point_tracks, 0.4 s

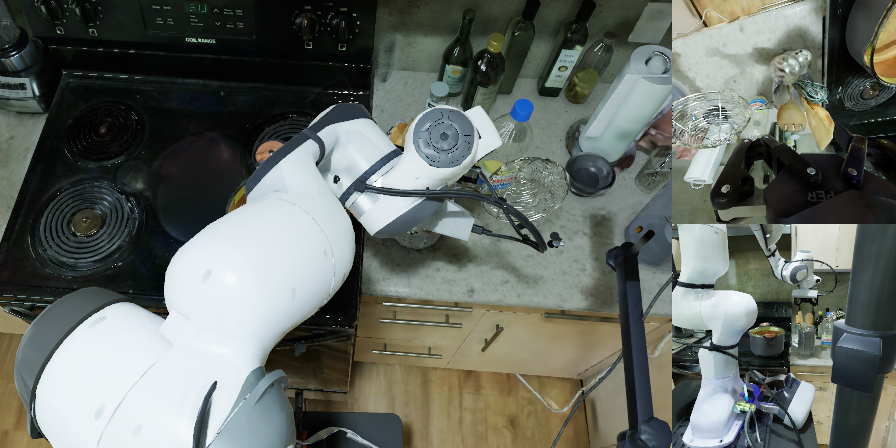R 160 -89 980, 12 2 99, -95 -28 12, 82. Camera 1098, 0 -45 -89
0: (434.2, 162.3, 0.861)
1: (460.1, 179.5, 0.974)
2: (401.3, 163.2, 0.986)

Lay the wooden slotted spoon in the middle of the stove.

0: (438.2, 156.4, 0.883)
1: (465.8, 172.9, 0.994)
2: (407.8, 158.7, 1.010)
